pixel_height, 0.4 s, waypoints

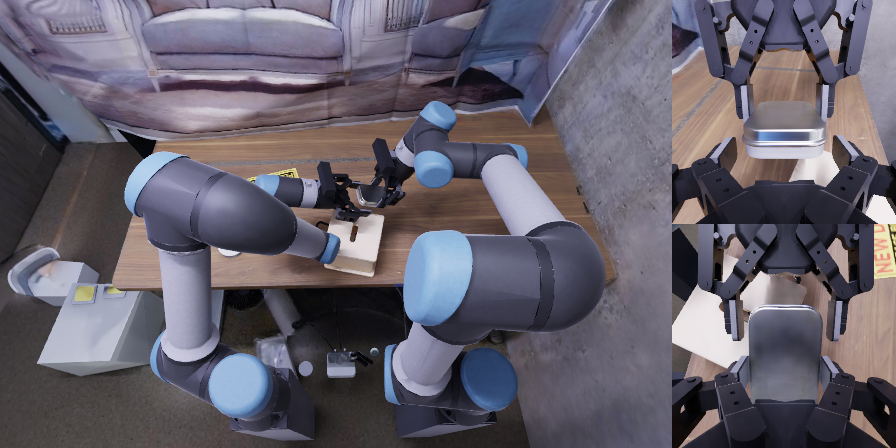R 93 869 612, -42 91 -8, -19 0 98, 60. L 57 882 605, 89 42 18, 20 0 -98, 85. Camera 1057, -2 86 51, 100 3 0

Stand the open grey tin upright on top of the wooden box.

R378194188500500500460 L365199174500500500460
